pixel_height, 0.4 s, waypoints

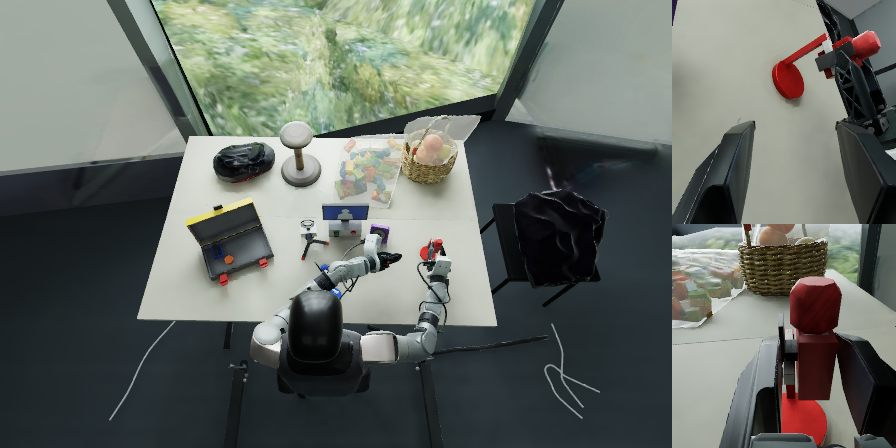R 335 1107 505, 12 0 99, 99 3 -12, 28. L 190 1092 471, 78 44 44, 61 -69 -40, 44. Camera 1193, 0 88 47, 100 0 0

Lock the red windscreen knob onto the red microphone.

R435247085500499500472 L395255101500500500501
